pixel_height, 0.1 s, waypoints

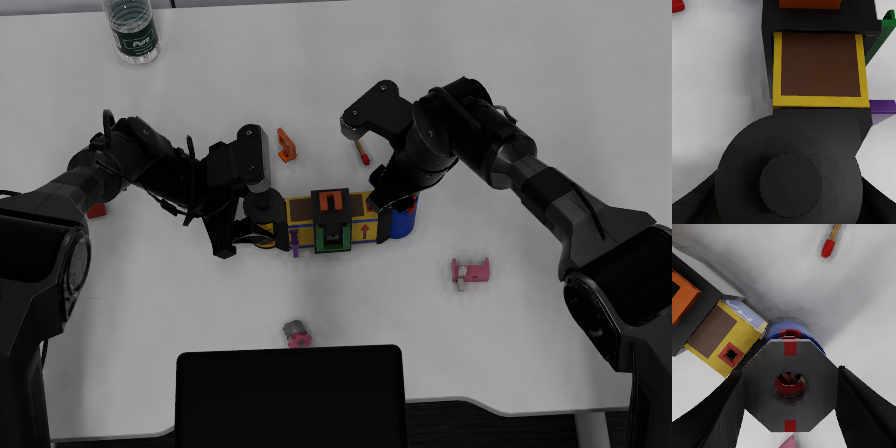R 77 1035 571, -18 96 19, 71 0 71, 47. L -90 1103 559, 61 79 5, 9 0 -100, 49. Camera 1144, 0 89 45, 100 0 0

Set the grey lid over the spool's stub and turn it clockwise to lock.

R402182109500501499488 L263216041500500500488
